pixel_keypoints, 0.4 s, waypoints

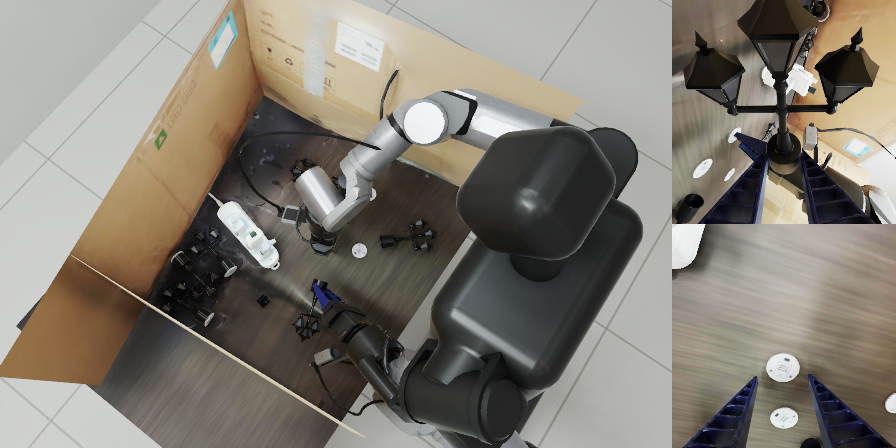R -15 36 1371, -5 28 96, 30 -91 28, 54. L -33 144 1233, -59 -54 60, -54 -28 -79, 33. Camera 1344, 0 -30 -96

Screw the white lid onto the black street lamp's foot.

R496504508490543508498505507 L518650500482596511488599490
